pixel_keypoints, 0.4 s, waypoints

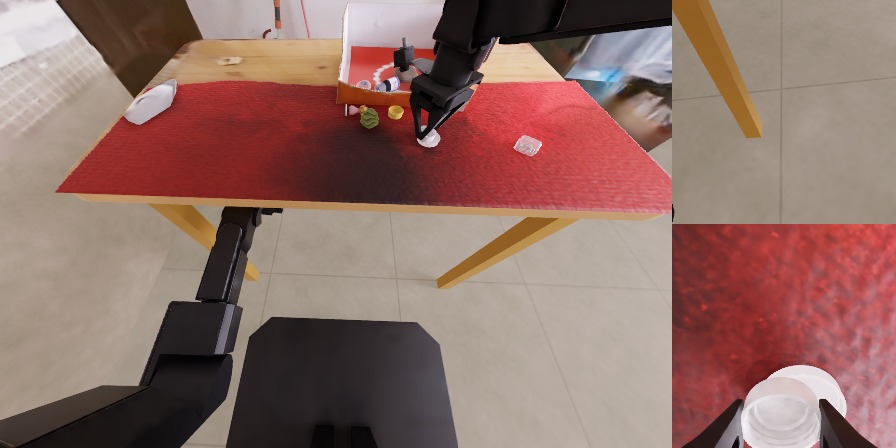R 173 -180 405, 0 51 86, 77 -55 32, 32. L -220 -101 634, -3 -50 87, 99 12 10, 99. Base. Camera 286, 0 -50 -86

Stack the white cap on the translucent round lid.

R625245503586364507600352498 B500500500
